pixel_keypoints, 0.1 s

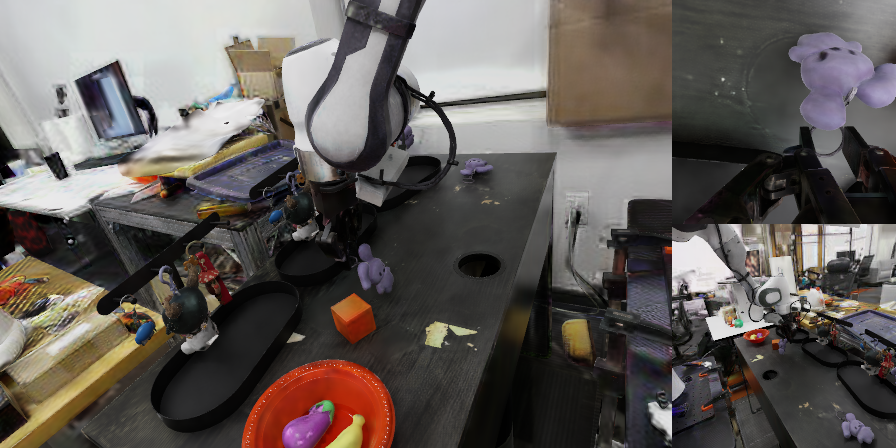R 21 59 693, 17 84 52, -40 54 -74, 29. Camera 449, -22 -86 -46

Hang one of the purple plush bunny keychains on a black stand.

R528385416528480423524491453
